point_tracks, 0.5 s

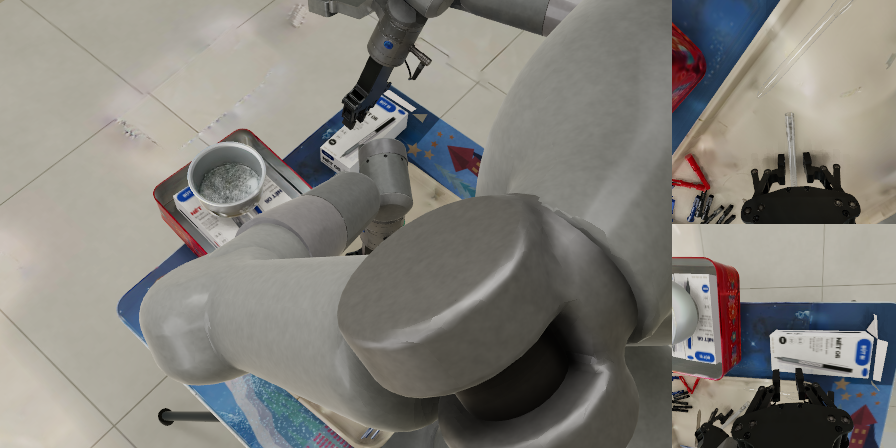R 30 -165 1131, -30 54 79, 63 -52 58, 19. L 59 79 1096, 0 50 87, 100 -7 4, 22. Camera 1003, 0 -50 -86
0: (382.5, 60.4, 1.036)
1: (347.7, 121.7, 1.119)
2: (363.1, 110.8, 1.142)
10: (380.3, 238.2, 0.992)
11: (390.2, 276.3, 1.097)
12: (361.9, 278.3, 1.096)

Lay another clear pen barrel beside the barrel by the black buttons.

0: (382.4, 60.3, 1.036)
1: (347.5, 121.6, 1.119)
2: (363.2, 110.5, 1.142)
10: (379.3, 238.2, 0.981)
11: (381.5, 277.3, 1.086)
12: (368.0, 278.6, 1.085)
